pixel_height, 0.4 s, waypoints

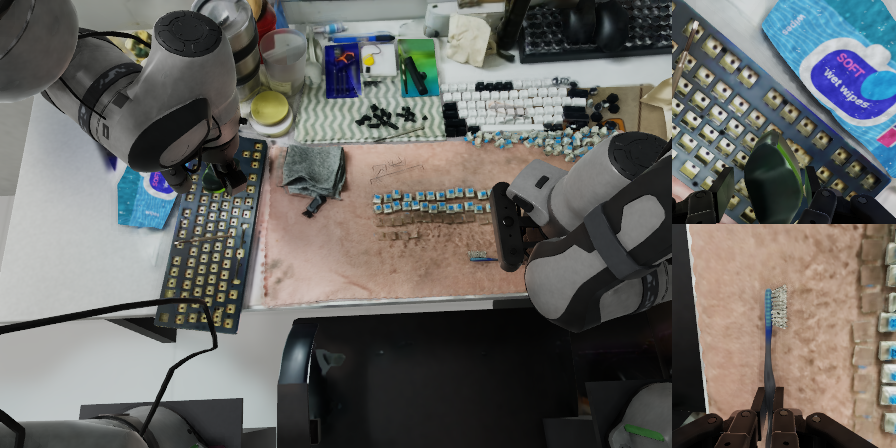R 306 797 243, 0 100 1, -2 -1 100, 10. L -199 768 381, -13 99 2, -58 -9 81, 60. Camera 811, -1 94 35, 100 1 0

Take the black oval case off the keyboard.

R525258015499500500490 L223174039499500500443
